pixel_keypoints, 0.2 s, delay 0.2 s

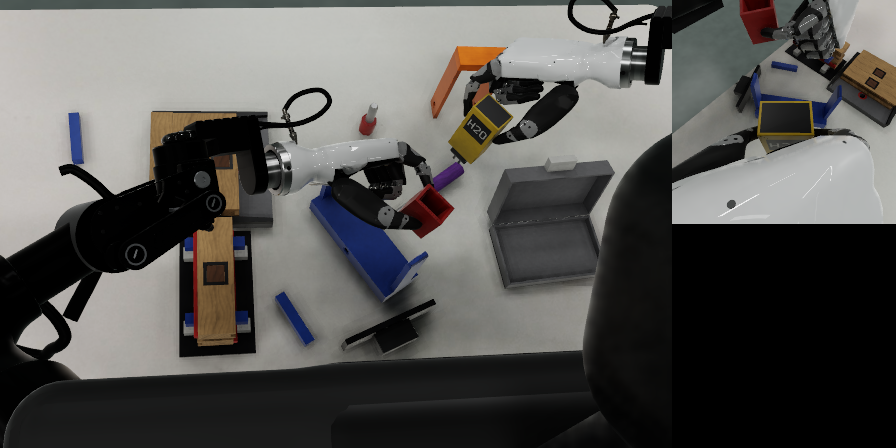R 173 -114 804, -64 69 32, -69 -71 15, 40, tips -36 116 223, -29 171 204, -40 120 159, -60 125 150, -80 130 142. L 95 -12 735, 85 53 -2, 47 -74 48, 27, tips 36 122 223, 32 167 207, 41 123 159, 61 128 151, 82 134 144. Camera 879, 14 -40 -91

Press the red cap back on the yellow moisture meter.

R743222406663358414650339406t500499500i500500500m500500500l500500500 L494396500592473491584494509t500500500
